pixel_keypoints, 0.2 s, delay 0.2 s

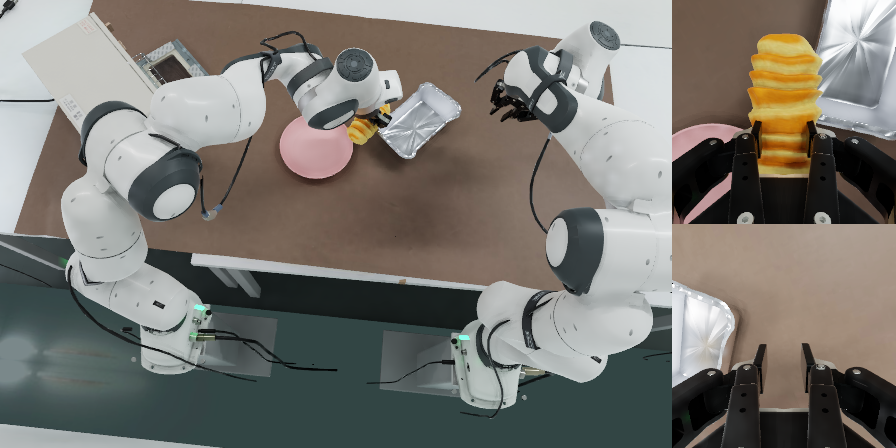R 414 -280 1187, -24 19 95, 84 54 10, 30. L 85 -274 1226, 15 8 99, 83 53 -17, 38. Camera 1166, 1 -32 -95

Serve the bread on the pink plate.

R692303500655328500669343500 L496335488510360491493349488
